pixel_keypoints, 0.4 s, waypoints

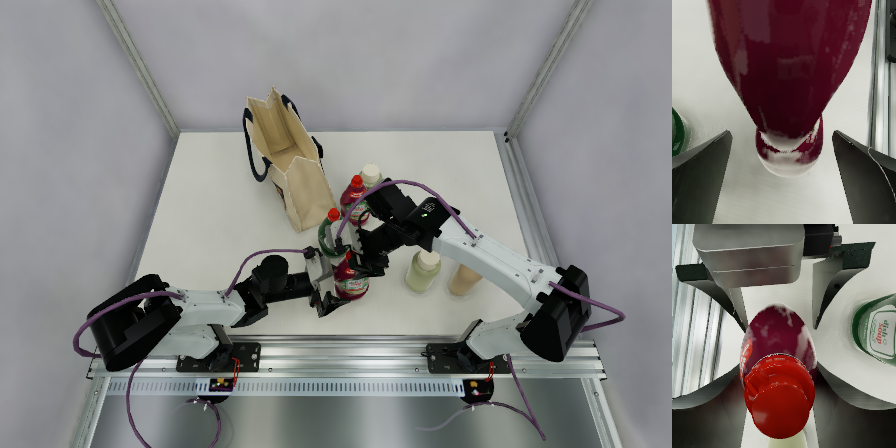R 42 98 819, -68 48 56, -18 -84 51, 45. L 14 148 894, 95 -11 29, 26 81 -53, 85. Camera 938, -1 -52 -86

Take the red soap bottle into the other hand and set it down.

R560531504520574518519562490 L467595490521608486510554480
